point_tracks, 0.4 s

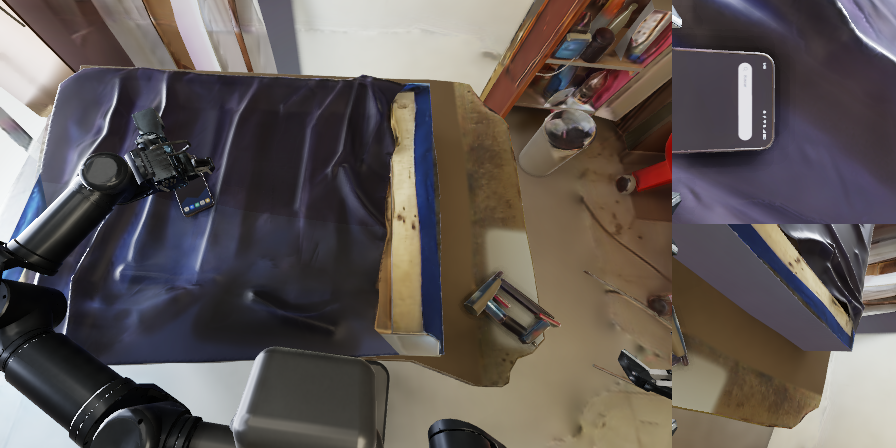R 512 187 554, -32 -49 81, 93 -34 15, 107. L -379 -117 848, -14 5 99, 90 -41 15, 107. Camera 766, 0 -36 -93
0: (730.4, 400.1, 0.457)
1: (608.7, 349.5, 0.545)
2: (667.3, 319.9, 0.564)
10: (173.9, 168.9, 0.730)
11: (213.2, 169.3, 0.858)
12: (166.1, 188.5, 0.839)

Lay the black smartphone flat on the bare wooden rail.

10: (174.3, 171.5, 0.735)
11: (213.1, 171.5, 0.863)
12: (166.2, 190.6, 0.844)
